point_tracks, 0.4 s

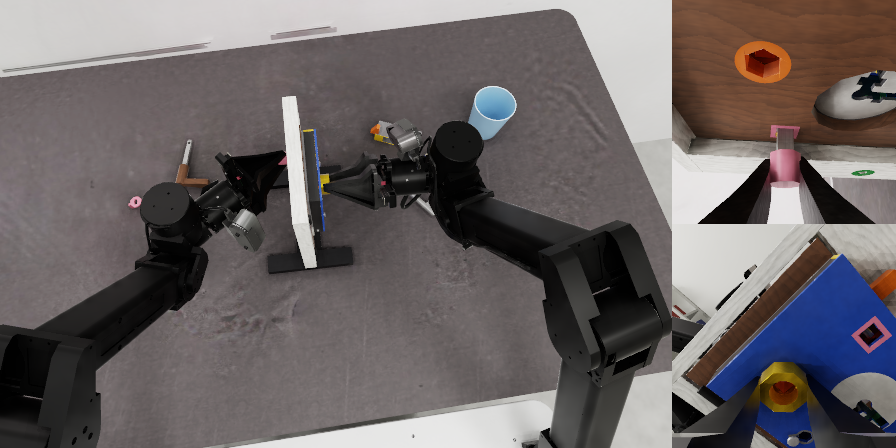R -10 -58 636, -99 10 -3, -7 -41 91, 28. L -90 -97 666, 73 -62 27, 3 44 90, 18. Camera 747, -1 -35 -94
0: (409.8, 176.9, 0.640)
1: (330.4, 190.1, 0.614)
2: (328.6, 179.5, 0.658)
10: (215.2, 208.7, 0.633)
11: (279.7, 167.8, 0.683)
12: (275.9, 153.9, 0.649)

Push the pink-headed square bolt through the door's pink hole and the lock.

0: (409.9, 176.9, 0.640)
1: (330.0, 186.9, 0.627)
2: (329.2, 182.4, 0.645)
10: (222.2, 210.0, 0.637)
11: (286.5, 168.6, 0.680)
12: (284.8, 161.1, 0.662)
